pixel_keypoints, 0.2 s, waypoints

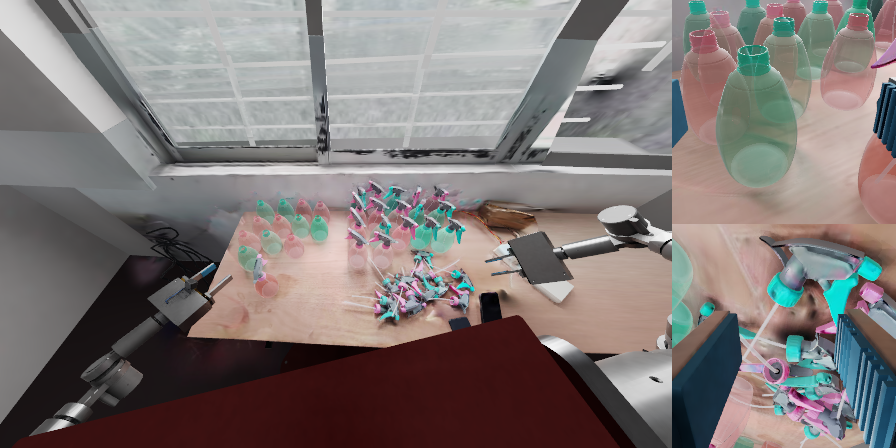R 564 155 674, -49 41 77, 16 91 -38, 38. L -394 167 635, 49 -53 69, 87 38 -31, 74. Base. Head -11 51. Camera 754, 0 -62 -78

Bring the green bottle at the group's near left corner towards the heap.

R699551500653555497659575503 L343610498390576505371558502 B500500500 E501500
